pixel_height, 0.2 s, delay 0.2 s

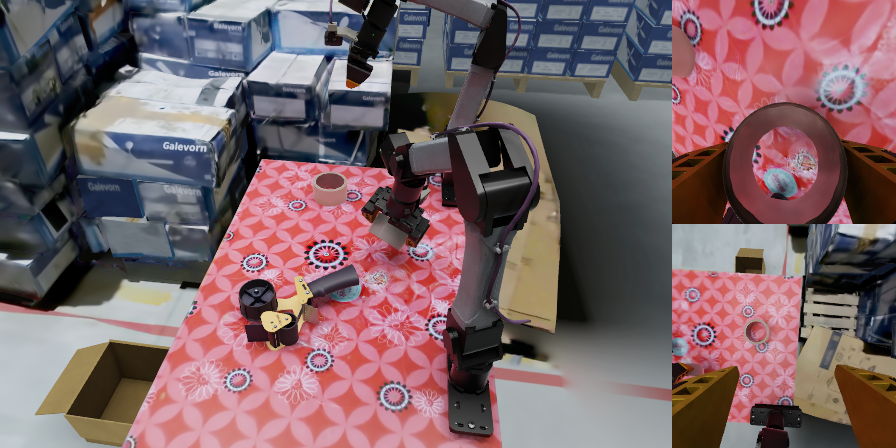R 36 491 1172, -41 91 3, 7 0 100, 93. L 122 709 843, -11 95 30, 82 26 -50, 85. Camera 788, 0 64 77, 100 0 0

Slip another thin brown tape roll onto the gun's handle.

R342098248503494480500 L388239078476514511489
